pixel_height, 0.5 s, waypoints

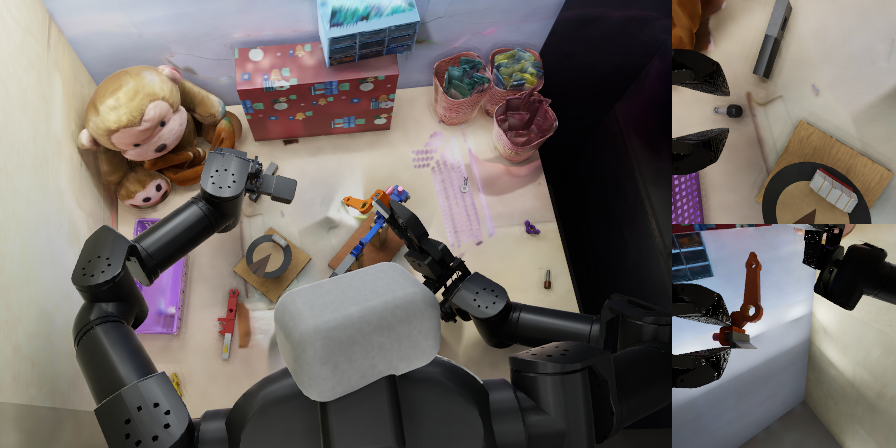R 80 930 390, -56 -63 53, 43 -77 -46, 25. L -262 1201 493, -18 98 3, -18 0 -98, 37. Camera 1266, -2 93 35, 100 2 0

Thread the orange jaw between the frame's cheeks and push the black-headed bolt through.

R390204336500500500475 L231215021500504499501
